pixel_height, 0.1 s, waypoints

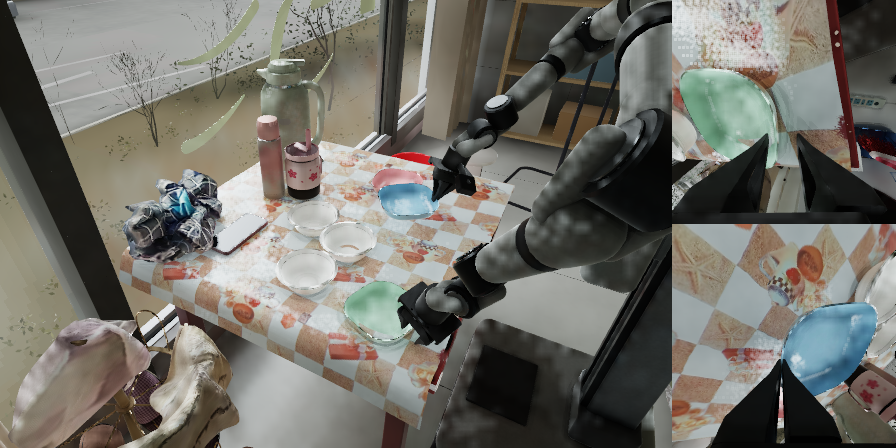R 252 580 924, -33 94 -5, -93 -33 -13, 1. L 145 643 542, -22 94 25, 61 33 -72, 34. Camera 673, 0 58 81, 100 0 0

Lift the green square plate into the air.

R433187100500519501499 L411332025501499500486
